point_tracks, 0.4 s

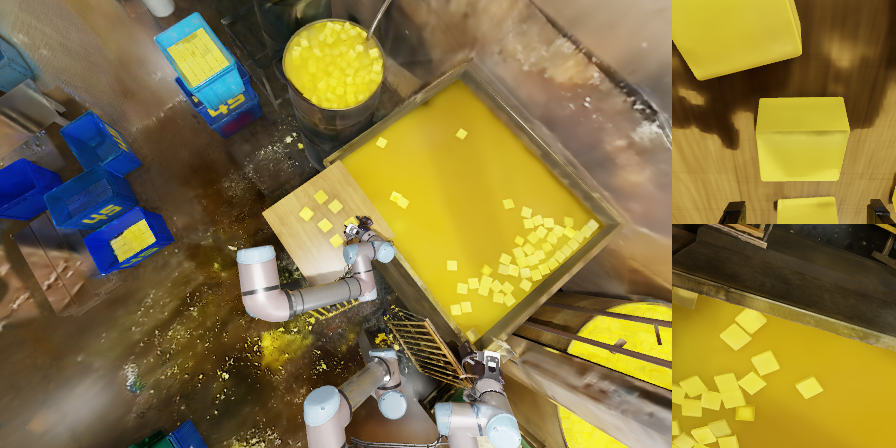R 499 442 947, 28 -26 93, -81 -58 8, 88. L 75 -9 1304, -40 -41 82, -81 58 -10, 66. Camera 2077, 0 -16 -99
0: (485.0, 375.5, 0.836)
1: (490.1, 358.6, 0.942)
2: (464.1, 339.7, 0.951)
10: (363.2, 233.0, 1.205)
11: (344.3, 227.3, 1.300)
12: (358.5, 217.1, 1.308)

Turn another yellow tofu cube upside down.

10: (363.5, 235.0, 1.238)
11: (344.1, 228.0, 1.326)
12: (358.0, 217.9, 1.335)
